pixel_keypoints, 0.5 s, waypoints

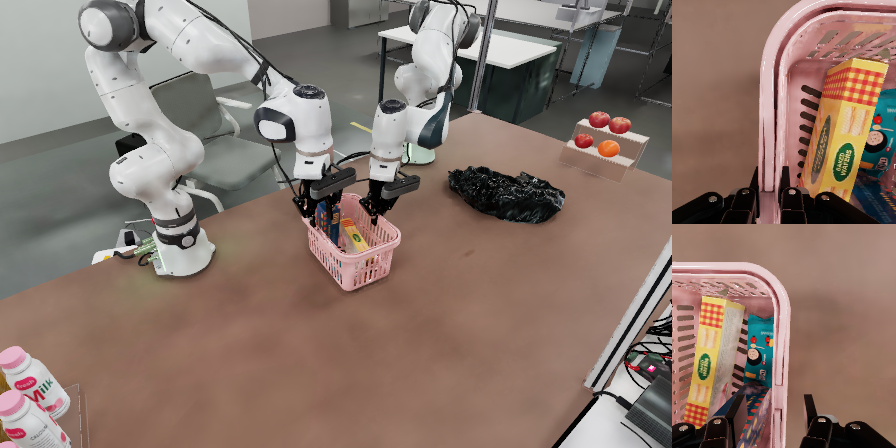R -40 -14 1143, 6 77 63, -83 39 -39, 50. L 122 -12 1273, -6 82 57, -84 27 -47, 17. Camera 886, 0 -80 -60

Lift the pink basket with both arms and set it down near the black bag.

R481469551497513548473529548 L545439502538492504543491498
